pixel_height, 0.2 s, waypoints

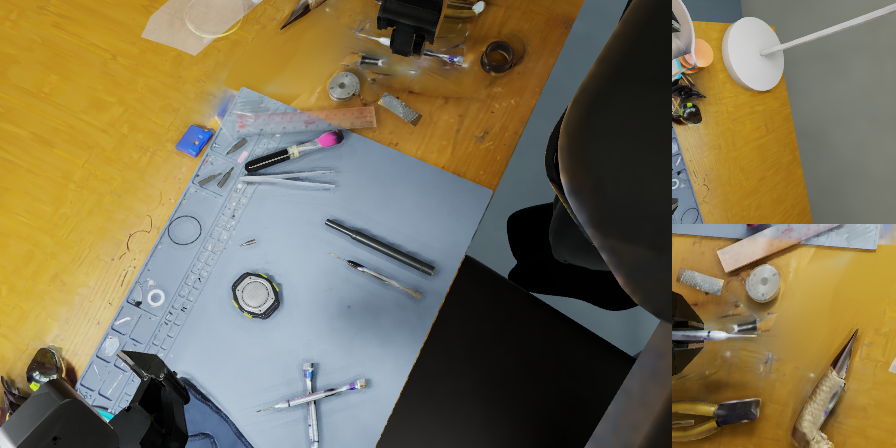R 76 915 480, 0 100 -1, 31 1 95, 7. L -198 735 87, -60 60 53, 67 2 74, 107. Camera 962, 0 95 30, 100 0 0

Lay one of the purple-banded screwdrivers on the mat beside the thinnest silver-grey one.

R407057046501500501493
